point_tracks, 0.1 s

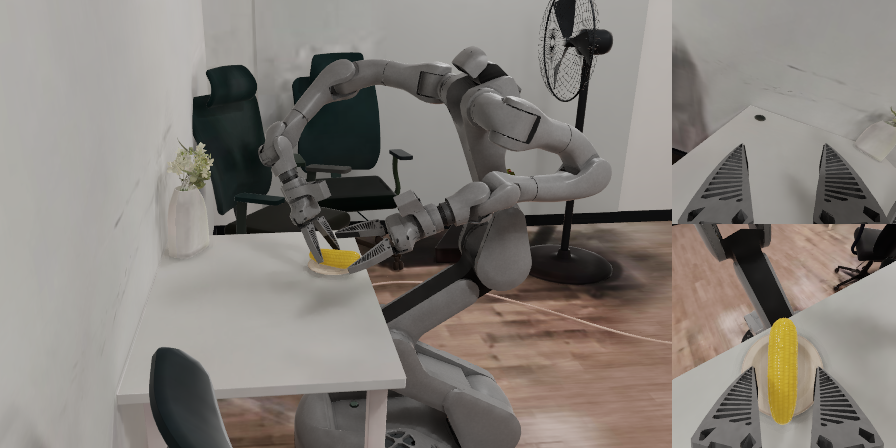R -25 85 2046, 45 89 8, -45 30 -84, 94. L 23 65 1654, -94 35 1, -22 -60 77, 119. Camera 829, 0 -94 -34
0: (309.4, 216.5, 2.037)
1: (336.3, 246.5, 2.094)
2: (318.6, 259.4, 1.998)
10: (392.6, 233.6, 1.653)
11: (339.0, 233.5, 1.707)
12: (352.4, 270.4, 1.600)

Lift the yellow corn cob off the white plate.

0: (310.5, 218.5, 2.039)
1: (337.3, 248.3, 2.097)
2: (320.0, 261.3, 2.002)
